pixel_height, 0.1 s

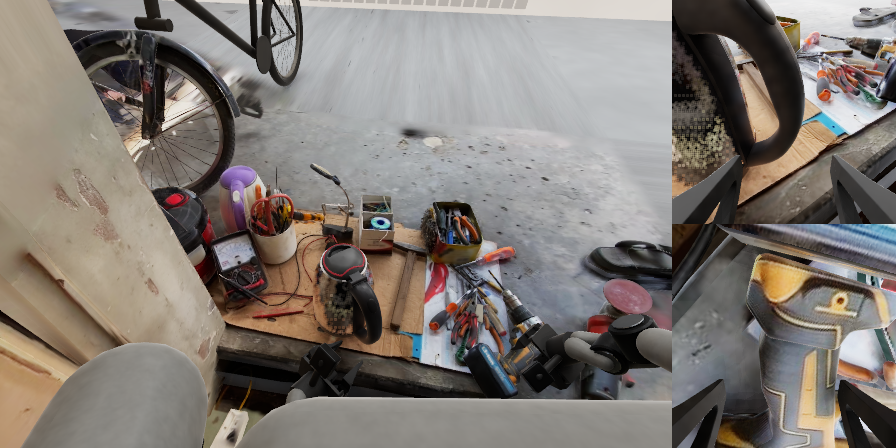R 430 759 306, -23 96 17, -55 -27 79, 71. L 20 684 289, 68 22 71, 71 6 -70, 56. Base. Camera 818, -1 71 70, 100 1 0

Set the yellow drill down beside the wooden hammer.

R522363040501501499501 L348355134500500500499 B500500500
